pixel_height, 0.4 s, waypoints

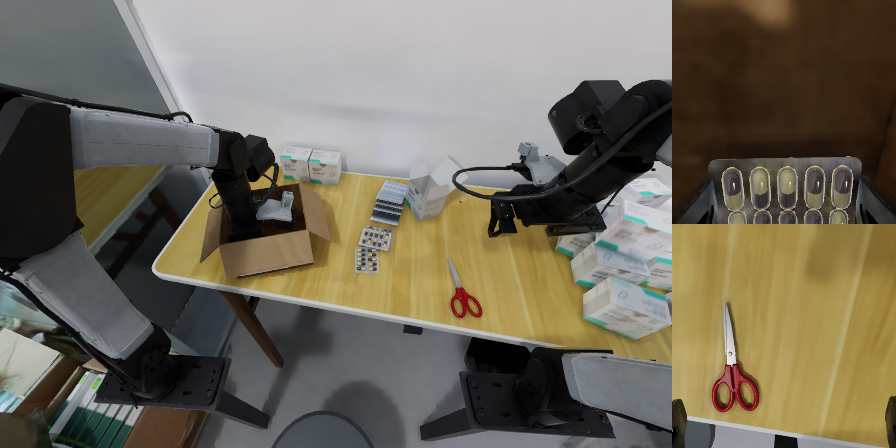R 309 370 296, 0 97 23, 100 0 0, 97. L -197 488 371, -1 100 -3, 21 -2 -98, 69. Camera 531, -2 76 65, 100 3 0

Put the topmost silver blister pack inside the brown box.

R524229165501500499501 L258242029502500500515
